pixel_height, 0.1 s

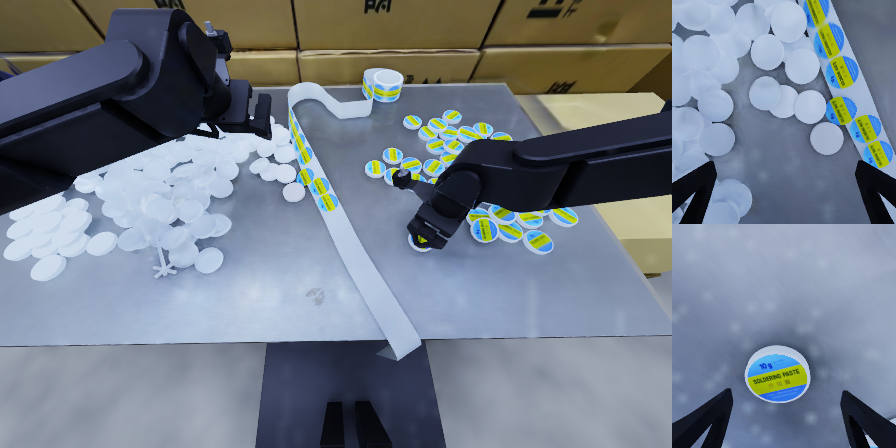R 186 389 201, 0 100 -2, 65 1 76, 78. L -177 261 338, 2 92 39, 100 0 -6, 99. Base. Camera 428, -1 87 49, 100 1 0

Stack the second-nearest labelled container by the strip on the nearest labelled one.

R427222052499487502490 L242133167500500500500
